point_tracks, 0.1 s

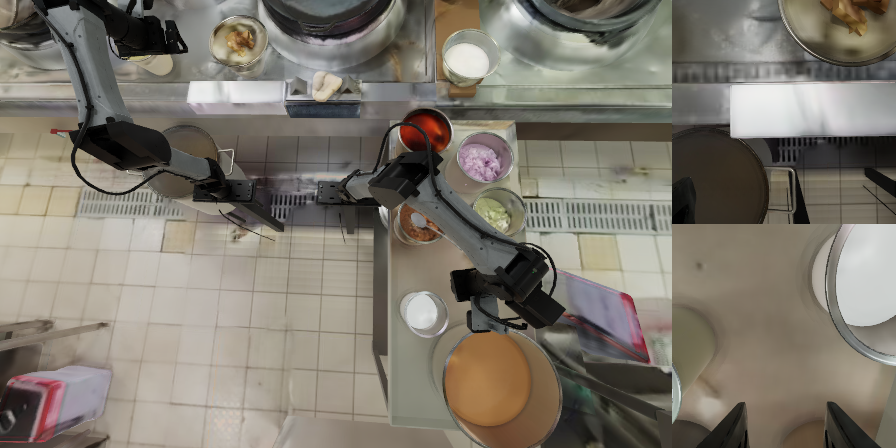R 312 157 665, 6 33 94, -99 10 3, 39. L -428 -437 673, 8 -27 96, 100 0 -8, 98. Camera 870, -6 -19 -98
0: (485.5, 281.3, 0.552)
1: (475.0, 286.8, 0.664)
2: (451.0, 289.0, 0.666)
10: (124.2, 27.8, 0.558)
11: (186.8, 47.2, 0.669)
12: (141.8, 49.4, 0.678)

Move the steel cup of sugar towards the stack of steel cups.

0: (482.7, 301.4, 0.531)
1: (471.5, 300.7, 0.645)
2: (447.6, 306.3, 0.644)
10: (124.2, 27.8, 0.558)
11: (186.8, 47.2, 0.669)
12: (141.7, 49.3, 0.678)
